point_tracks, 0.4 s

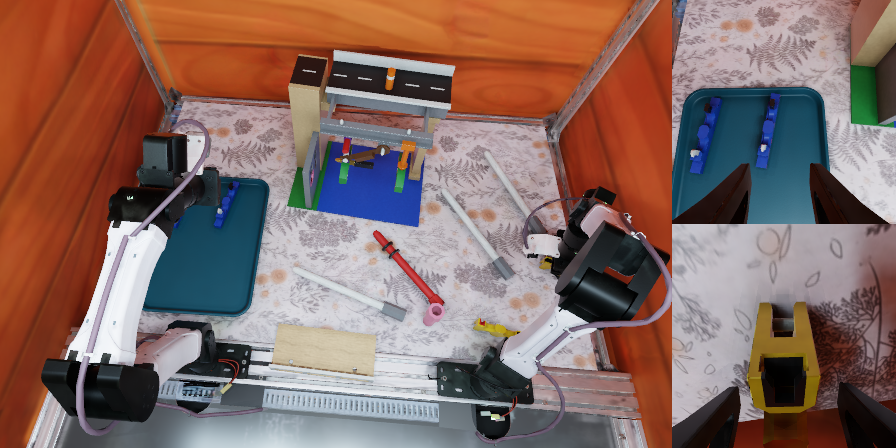R 554 106 995, 23 51 82, 32 -84 44, 54. L -261 -91 821, 5 -27 96, 100 7 -3, 34. Camera 940, 2 -47 -88
0: (575.3, 243.9, 0.896)
1: (561.8, 280.9, 0.979)
2: (564.0, 253.9, 1.011)
10: (182.3, 190.5, 0.706)
11: (219.8, 179.9, 0.820)
12: (193.4, 178.0, 0.822)

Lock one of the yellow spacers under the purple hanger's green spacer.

0: (575.2, 243.9, 0.896)
1: (562.3, 273.6, 0.987)
2: (563.3, 260.9, 1.003)
10: (182.2, 190.5, 0.706)
11: (220.0, 180.0, 0.820)
12: (193.3, 178.1, 0.822)
